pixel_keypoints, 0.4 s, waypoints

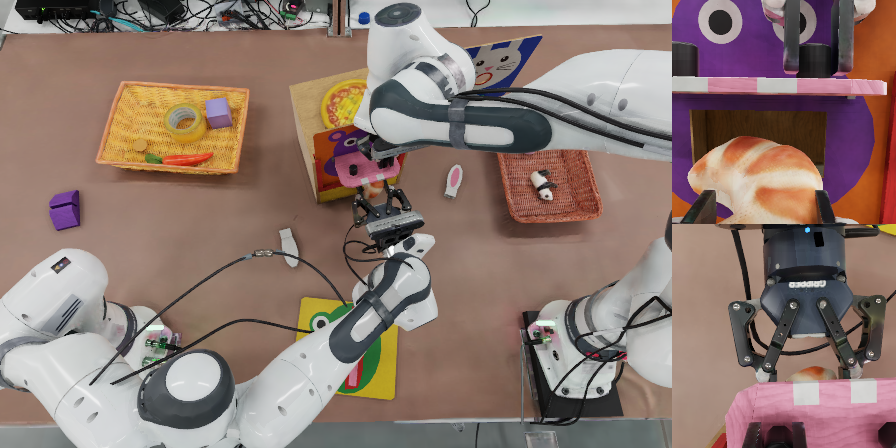R 109 -141 892, 5 48 87, -96 26 -9, 19. L 87 -95 974, -28 -88 38, 96 -27 8, 58. Camera 1034, -1 -35 -94

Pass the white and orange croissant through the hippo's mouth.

R551350510551404508543406510 L545485501539418500523424504
